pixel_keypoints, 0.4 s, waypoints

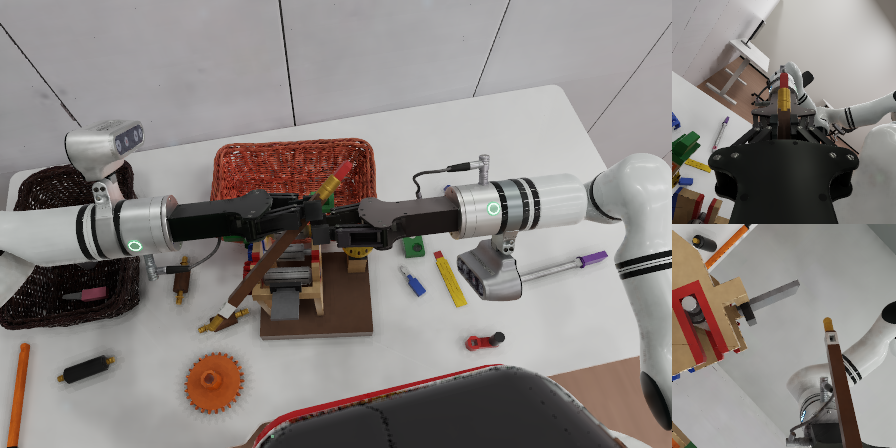R -12 4 481, -99 12 -6, 10 37 -92, 26. L -27 -17 471, 99 -11 6, 9 36 -93, 12. Camera 792, 0 -45 -89

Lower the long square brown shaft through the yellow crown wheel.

R575490497462498500464525491 L357496500474481512473471489
